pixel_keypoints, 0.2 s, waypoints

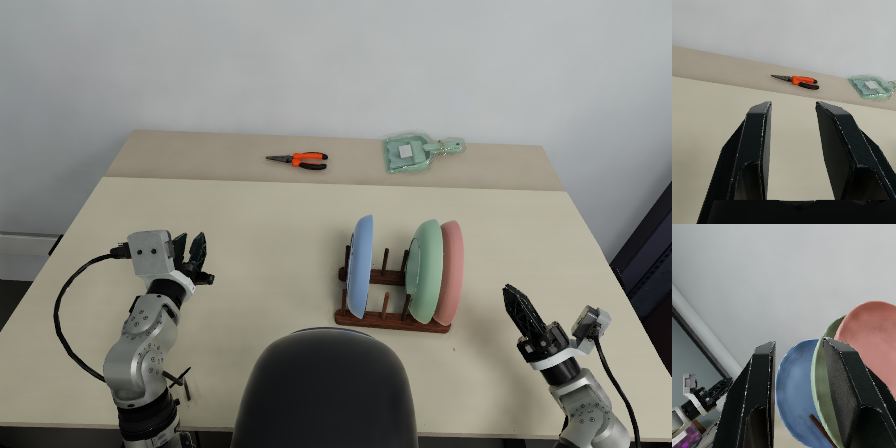R 251 100 642, -48 -85 22, 44 -2 90, 26. L -221 23 684, 9 -67 73, 98 -8 -19, 25. Camera 731, 3 -70 -72

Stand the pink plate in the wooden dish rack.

done
